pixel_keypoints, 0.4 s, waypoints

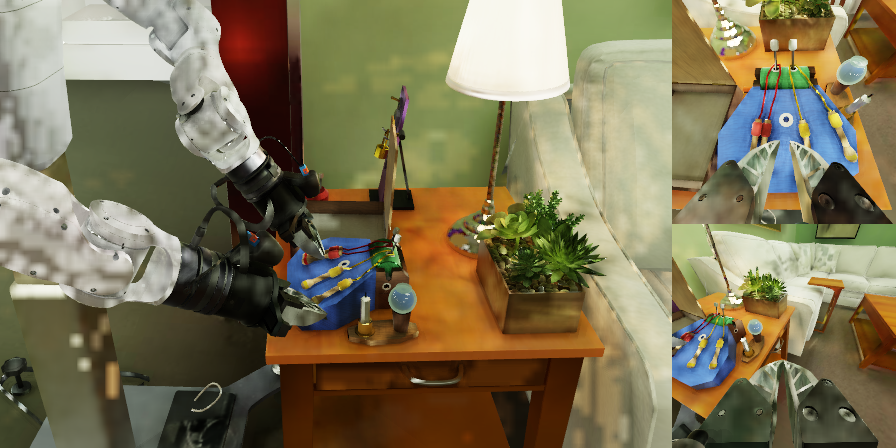R -29 126 866, 78 30 55, 39 45 -80, 7. L -33 49 1135, 57 71 42, 2 49 -87, 13. Camera 681, 0 -87 -49

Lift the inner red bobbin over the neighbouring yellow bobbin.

R402607500 L438454531476536524480519526
